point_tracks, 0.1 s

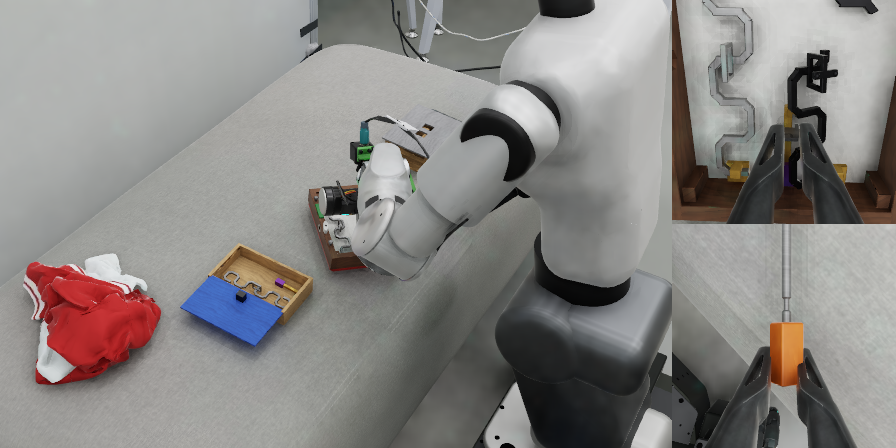R 226 -26 1429, -61 65 45, -25 -70 67, 12. L 42 2 1350, -17 51 84, 96 -11 26, 9. Camera 895, 1 -77 -64
0: (533.1, 155.2, 1.375)
1: (483.0, 214.4, 1.419)
2: (475.9, 200.6, 1.440)
10: (381.5, 180.8, 1.249)
11: (373.3, 224.2, 1.353)
12: (355.0, 226.4, 1.346)

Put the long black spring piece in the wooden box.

0: (533.2, 155.1, 1.375)
1: (481.8, 211.9, 1.423)
2: (477.3, 203.2, 1.436)
10: (377.8, 182.2, 1.260)
11: (370.7, 225.8, 1.364)
12: (352.7, 228.0, 1.357)
